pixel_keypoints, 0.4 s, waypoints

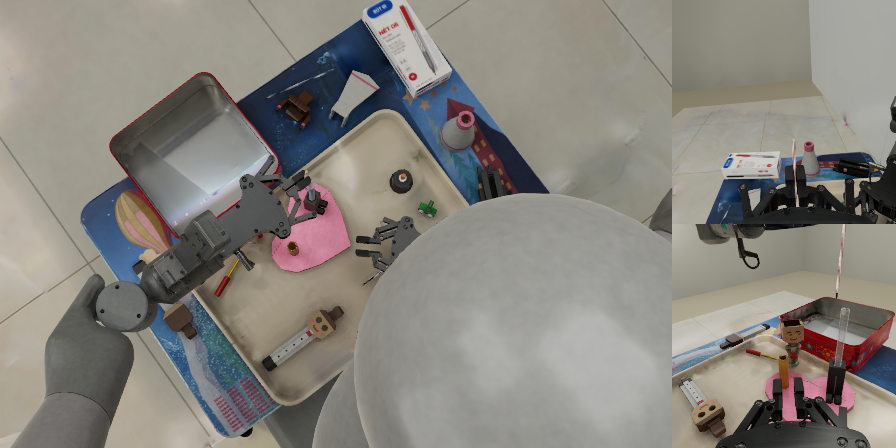R 41 31 1152, -99 -8 9, 9 -98 16, 11. L -43 -53 1026, 79 -59 14, 61 79 -6, 2. Camera 1241, 0 -16 -99

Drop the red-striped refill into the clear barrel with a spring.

R616545500528548500530521500 L390513505472433500463416501
